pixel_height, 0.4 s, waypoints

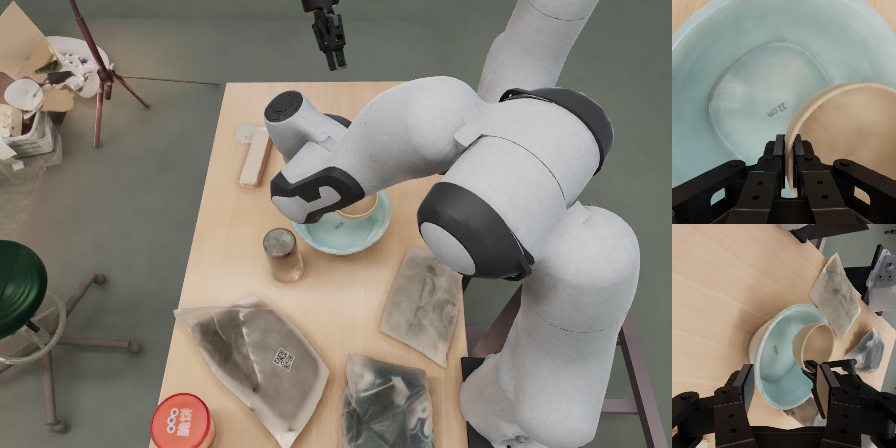R 1 777 860, 27 74 -62, 30 -67 -68, 44. L -5 944 613, 24 97 6, 94 -25 23, 5. Camera 1053, 0 86 51, 100 0 0

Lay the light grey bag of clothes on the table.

R337062277500500501501 L331203103499500503495
